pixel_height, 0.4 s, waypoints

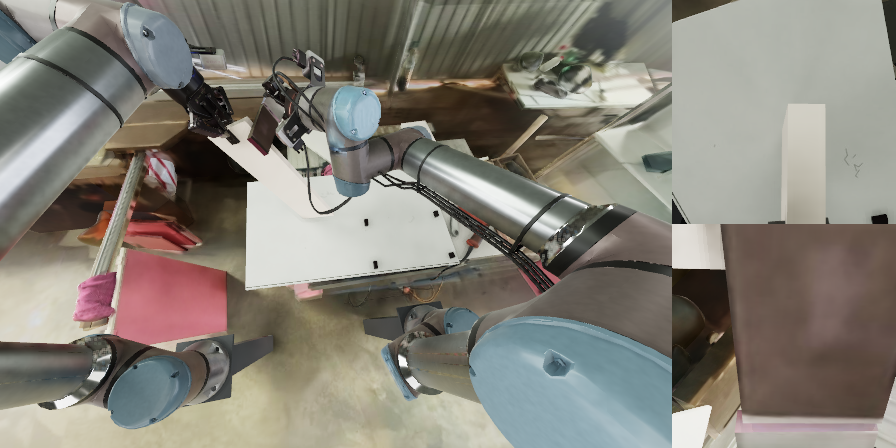R -123 367 506, -58 46 67, -54 -83 9, 60. L -219 392 413, 45 89 -7, 16 0 99, 16. Camera 781, 7 90 42, 100 -8 0

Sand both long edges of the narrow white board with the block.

R273099427501502500460 L235136390500500500484
